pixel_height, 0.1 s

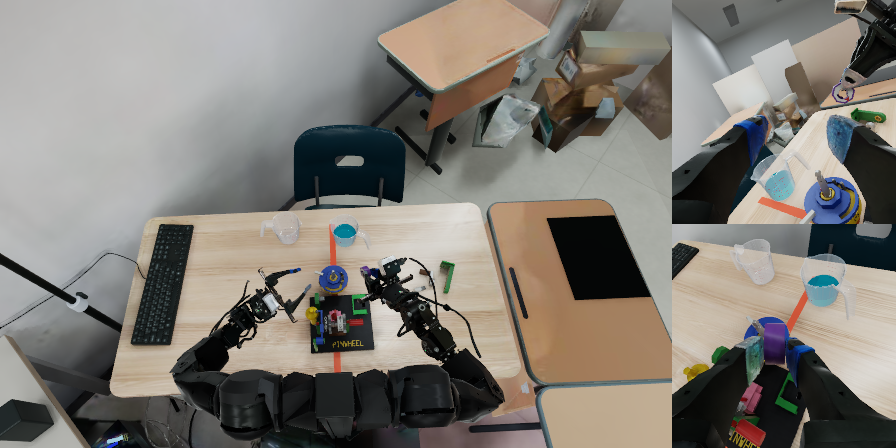R 70 1011 430, -51 46 72, 85 21 48, 15. L -99 984 405, 84 -26 48, 55 42 -72, 44. Camera 1242, -1 87 50, 100 2 0

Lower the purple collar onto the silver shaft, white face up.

R351265266495483506485 L313270270510504497498
